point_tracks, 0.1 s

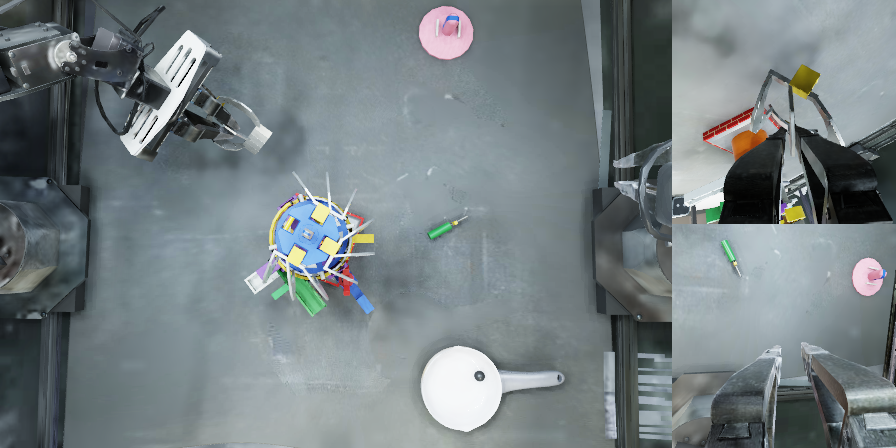R 296 -50 478, -41 -13 90, -9 -98 -19, 14. L -138 -126 607, 50 13 86, 61 -76 -23, 2. Camera 721, 0 -6 -100
0: (775.2, 180.3, 0.370)
1: (626.7, 191.1, 0.481)
2: (627.5, 157.4, 0.475)
10: (151.5, 92.0, 0.504)
11: (233.6, 119.8, 0.605)
12: (224.1, 133.6, 0.610)

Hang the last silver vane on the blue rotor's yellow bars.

0: (775.2, 180.3, 0.370)
1: (626.7, 191.0, 0.481)
2: (627.4, 157.4, 0.475)
10: (151.9, 101.0, 0.485)
11: (236.0, 127.9, 0.586)
12: (224.9, 137.3, 0.593)
